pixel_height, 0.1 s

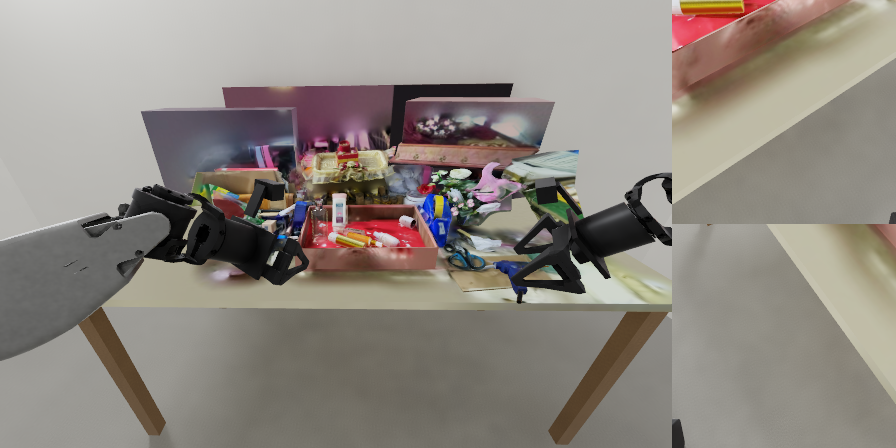R 298 260 357, -58 72 38, 54 -1 84, 89. L -93 260 387, 49 62 61, 78 0 -63, 89. Base. Head 0 27. Camera 484, -1 46 89, 100 1 0

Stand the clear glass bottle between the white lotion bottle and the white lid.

R522263224 L284255224500500500500 B510500500
